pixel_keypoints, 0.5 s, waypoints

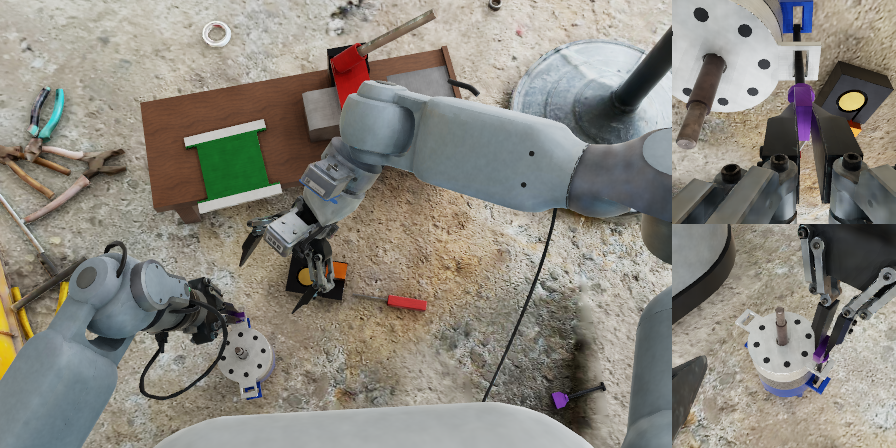R -99 93 943, -51 73 44, -75 -64 19, 101. L -156 144 1033, 34 21 92, -19 -94 29, 8. Camera 1197, 0 -29 -96

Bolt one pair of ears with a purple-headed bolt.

R473506499463642499400555500 L361629514399631512402649514
